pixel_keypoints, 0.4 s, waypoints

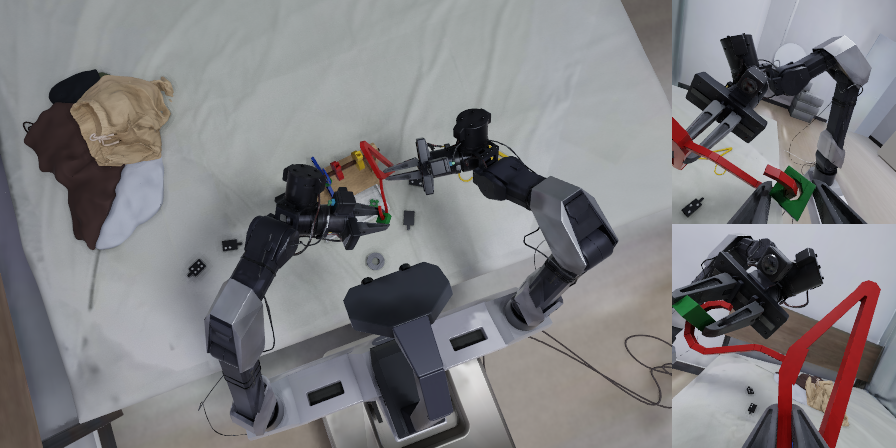R 111 -103 931, -97 20 15, -22 -95 -20, 9. L 86 -10 881, 93 -1 36, 21 82 -53, 29. Camera 1302, 0 -15 -99

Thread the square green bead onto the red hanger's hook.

R618438523561453520560438530 L486493500545499509543487492
